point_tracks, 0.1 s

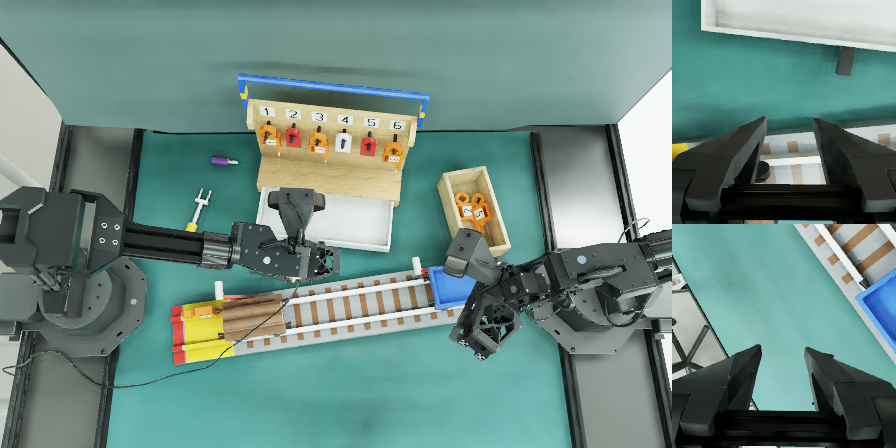R 191 160 830, -44 46 77, 48 -60 64, 32. L -76 68 975, -8 6 99, 100 2 8, 34. Camera 1035, 1 -33 -94
0: (512.2, 299.3, 0.738)
1: (452.9, 338.6, 0.813)
2: (463.8, 314.5, 0.847)
10: (295.0, 261.6, 0.856)
11: (309.6, 261.5, 0.978)
12: (280.0, 260.9, 0.973)

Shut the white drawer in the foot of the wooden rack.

0: (512.2, 299.3, 0.738)
1: (452.9, 338.7, 0.814)
2: (463.9, 314.5, 0.847)
10: (305.6, 269.1, 0.866)
11: (323.5, 260.5, 0.987)
12: (293.5, 258.2, 0.986)
